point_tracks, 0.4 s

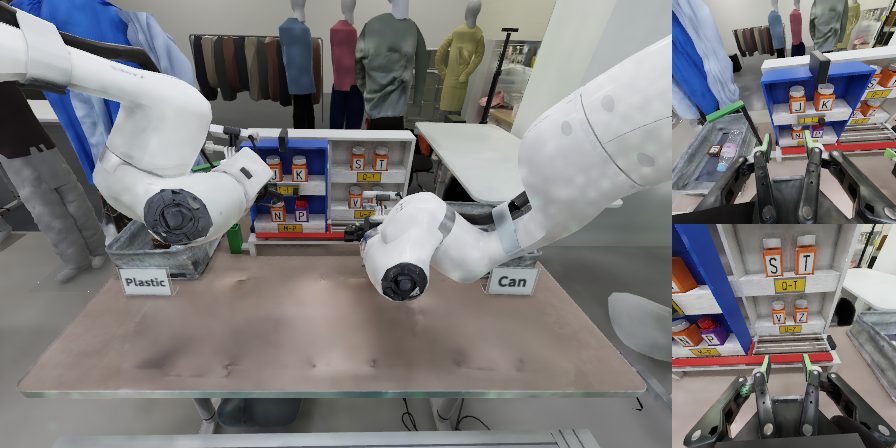R 85 8 763, -4 -23 97, 100 0 4, 55. L -190 -89 664, -4 -24 97, 100 0 4, 55. Camera 561, 2 -83 -55
0: (376.3, 240.1, 0.646)
1: (354.0, 227.1, 0.761)
2: (382.4, 227.1, 0.764)
10: (237.6, 192.2, 0.548)
11: (269.5, 185.3, 0.665)
12: (236.2, 185.1, 0.663)

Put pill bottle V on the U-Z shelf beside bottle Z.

0: (383.3, 242.3, 0.641)
1: (360.0, 228.6, 0.756)
2: (388.5, 228.7, 0.759)
10: (237.5, 192.0, 0.548)
11: (269.5, 185.2, 0.665)
12: (236.2, 185.0, 0.663)
